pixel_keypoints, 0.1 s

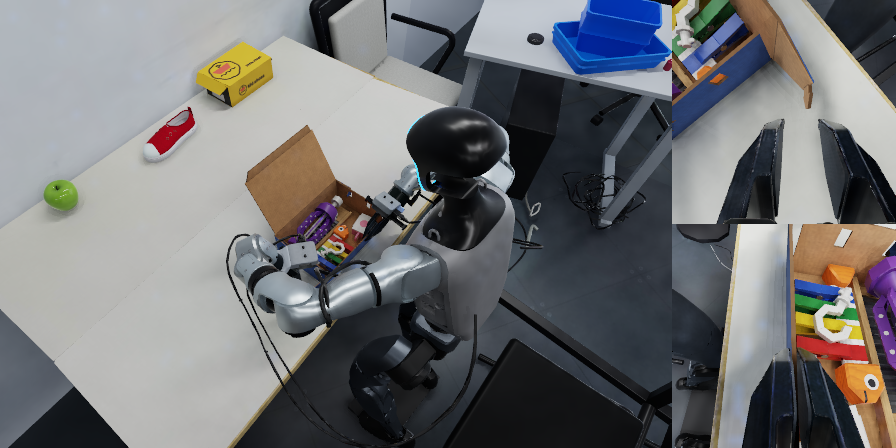R 73 29 1087, -61 79 10, -76 -61 22, 2. L -79 127 989, 43 45 78, 22 79 -58, 22. Camera 958, 0 -59 -81

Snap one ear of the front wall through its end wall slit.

R557452507531518505526513506 L433556500465603498461574502
